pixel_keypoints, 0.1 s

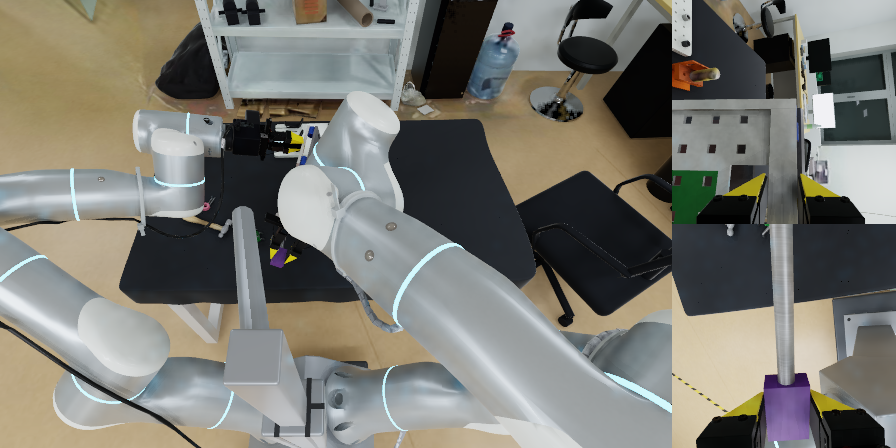R -119 68 780, -49 64 59, 87 36 33, 26. L -98 -210 959, 95 1 31, 28 -49 -83, 19. Camera 965, 2 -55 -84

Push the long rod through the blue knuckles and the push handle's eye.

R469493501441545506449550495 L416375501463376508462384491
